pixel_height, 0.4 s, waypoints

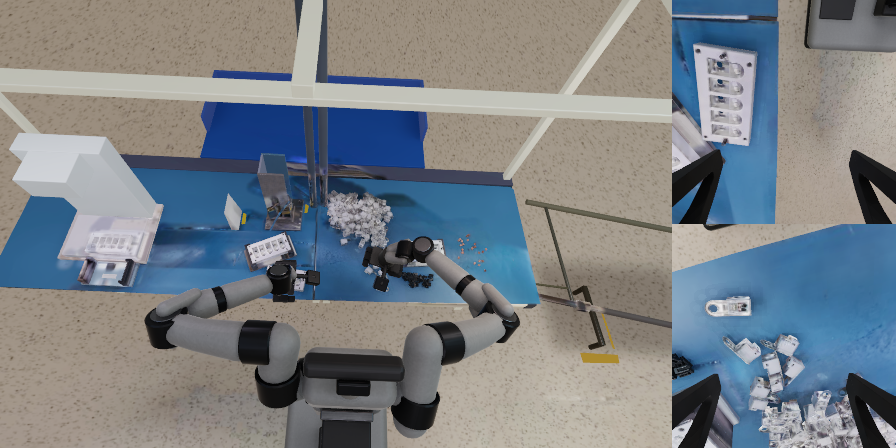R 169 1233 498, -20 98 4, -94 -21 26, 89. L -140 1189 411, -3 100 -1, 0 -1 -100, 89. Camera 1352, 2 88 48, 100 -2 0

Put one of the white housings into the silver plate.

R383282076499485476499
